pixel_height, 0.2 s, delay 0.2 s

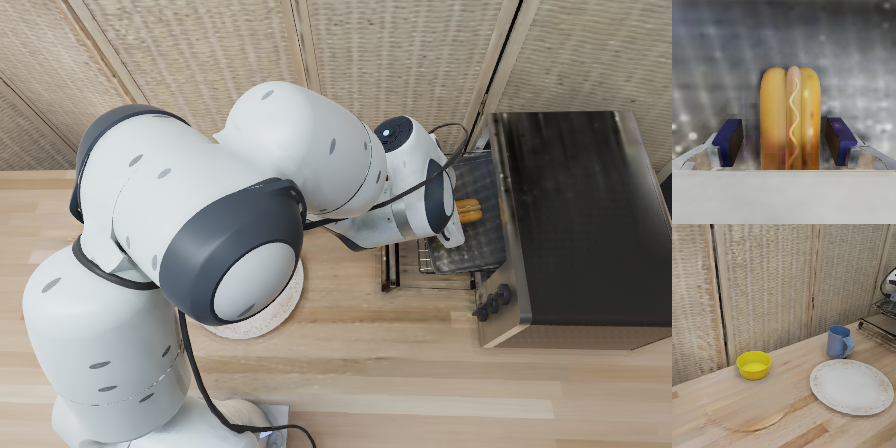R 180 789 415, 45 89 4, 12 -2 -99, 69. Camera 919, -6 89 44, 100 6 0

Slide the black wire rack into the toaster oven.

R427202163501508505506
